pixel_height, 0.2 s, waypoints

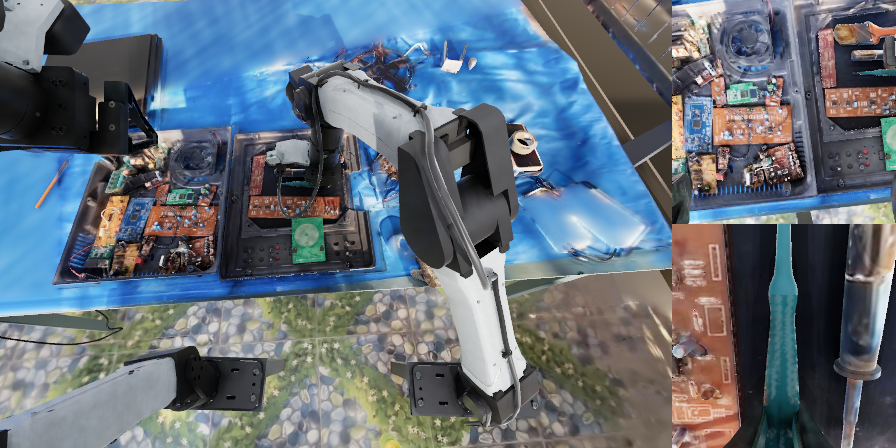R -39 518 335, -15 99 -2, 1 2 100, 14. L -267 246 226, 1 89 46, 100 1 -4, 98. Camera 547, -1 91 42, 100 1 0

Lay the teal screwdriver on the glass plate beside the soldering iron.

R320185024499501499486 L104135301500500500501
